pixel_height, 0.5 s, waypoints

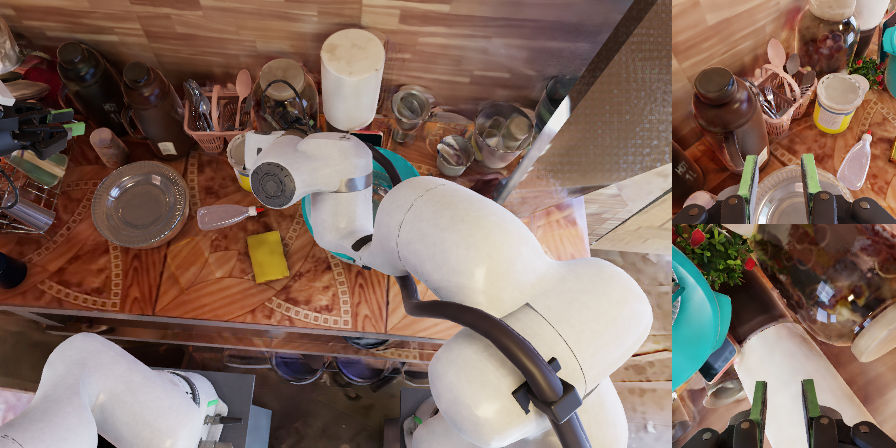R -39 878 555, 14 70 70, -65 -47 60, 29. L -479 790 520, 61 56 56, 68 0 -73, 35. Camera 1150, 1 93 37, 100 -1 0

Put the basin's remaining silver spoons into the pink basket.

R359150252475528529501 L072122360500500500499
